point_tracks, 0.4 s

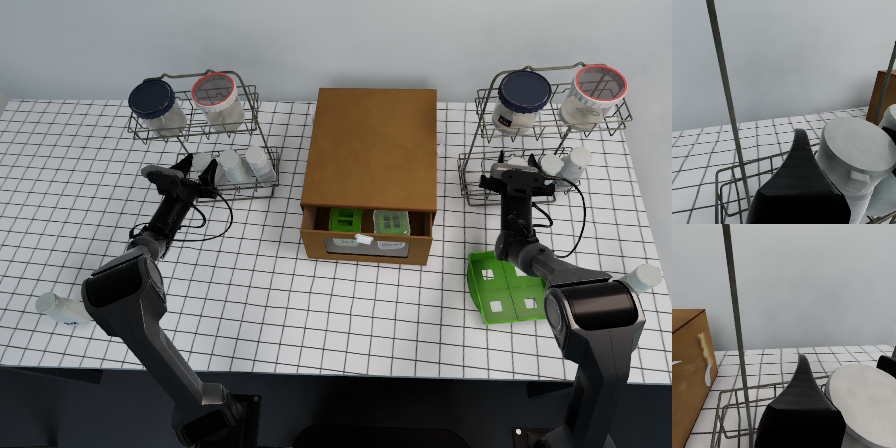R 384 -139 894, 21 -85 49, 98 14 -16, 53. L -310 -141 962, 29 -83 48, 95 22 -20, 53. Camera 915, -9 -45 -89
0: (516.3, 205.2, 0.835)
1: (498.3, 156.9, 0.900)
2: (534.1, 160.9, 0.888)
10: (176.2, 204.5, 0.905)
11: (215.2, 165.5, 0.955)
12: (187.0, 159.3, 0.969)

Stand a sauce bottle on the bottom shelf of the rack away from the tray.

0: (518.4, 218.7, 0.812)
1: (499.4, 168.8, 0.879)
2: (536.6, 173.3, 0.867)
10: (167.9, 215.4, 0.884)
11: (208.5, 175.4, 0.936)
12: (179.5, 169.1, 0.951)
